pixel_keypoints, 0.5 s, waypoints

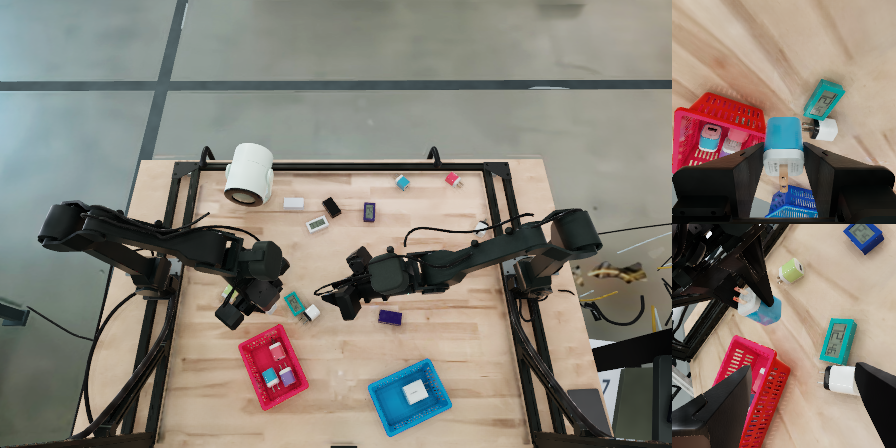R -9 153 896, -86 21 46, 39 -30 87, 54. L -160 185 930, 32 61 72, 61 -72 34, 31. Camera 1027, 0 -43 -91

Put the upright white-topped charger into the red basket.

R544590500488614497503590503 L402636467425673463416680477
